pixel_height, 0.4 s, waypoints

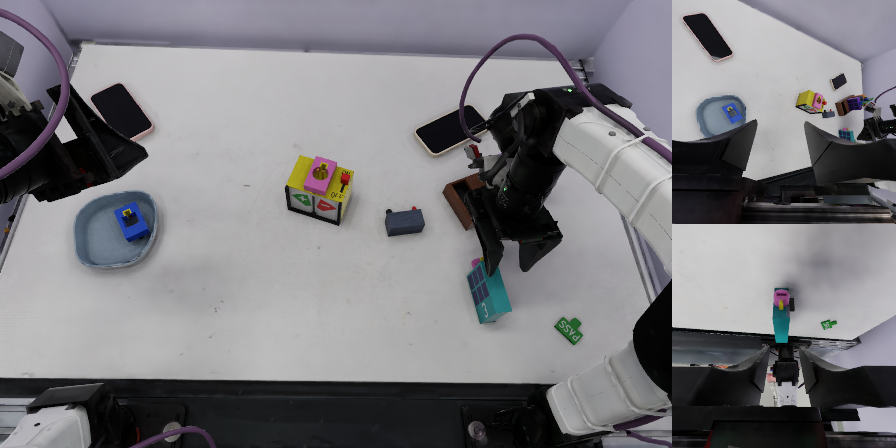R 270 582 226, 4 98 -20, 99 -1 15, 50. L -259 437 300, 25 53 81, 90 -44 0, 78. Camera 698, 3 90 44, 100 -3 0

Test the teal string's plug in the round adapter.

R501264107505503501501 L110157261500499500499
